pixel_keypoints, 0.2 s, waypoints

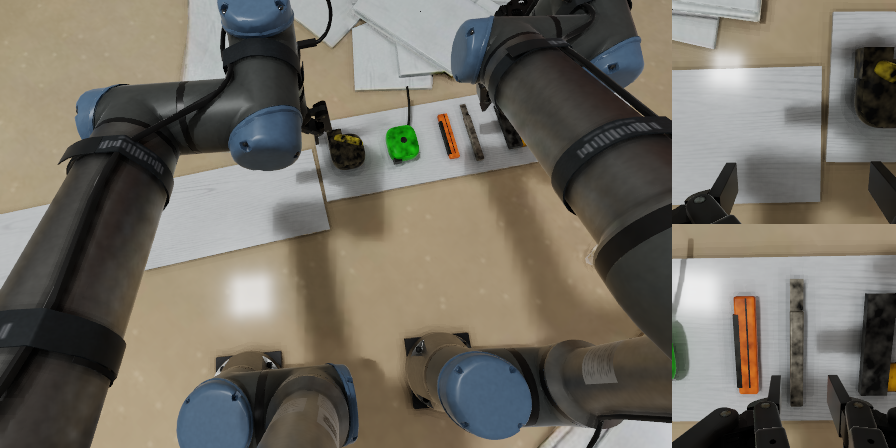R 334 -258 713, 0 24 97, 98 -19 5, 33. L -83 -152 645, 0 24 97, 98 -20 5, 87. Camera 761, 0 -24 -97

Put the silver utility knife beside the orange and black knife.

R689254483648318486669313485 L448329500485374501429391500
